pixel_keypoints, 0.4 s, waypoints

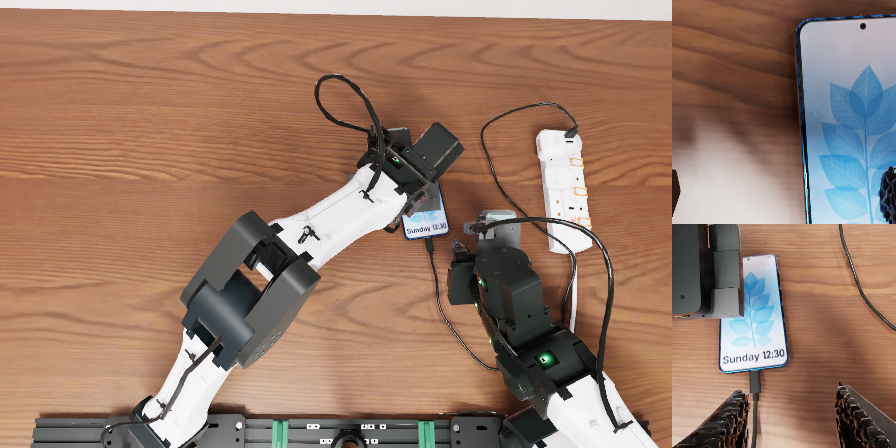R 194 31 813, -7 -53 85, 100 -6 5, 38. L 89 -51 927, 3 -5 100, 100 -8 -4, 90. Camera 898, 2 -33 -94

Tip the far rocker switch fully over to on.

R661612499616534500653530500 L539456429570444439497438433
